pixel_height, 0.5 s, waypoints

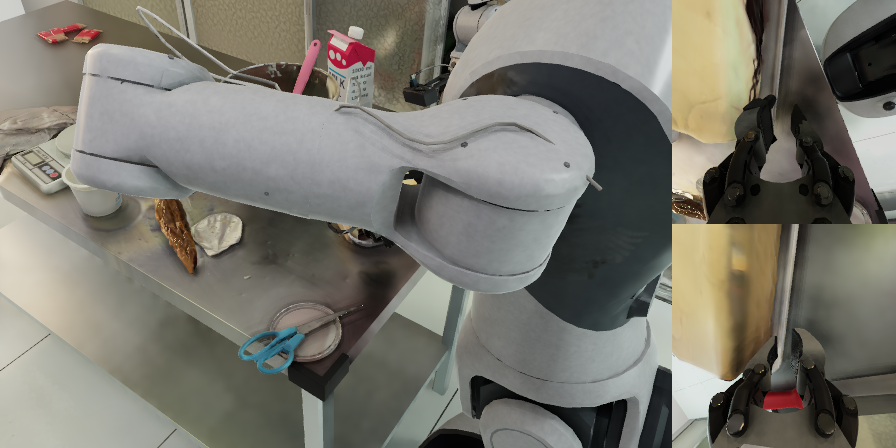R 211 629 963, -28 86 -42, -46 27 85, 15. L 89 631 710, 29 86 41, 47 24 -85, 16. Camera 677, 0 65 76, 100 0 0

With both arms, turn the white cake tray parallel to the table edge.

R455151045497519518501 L382231045496516494501
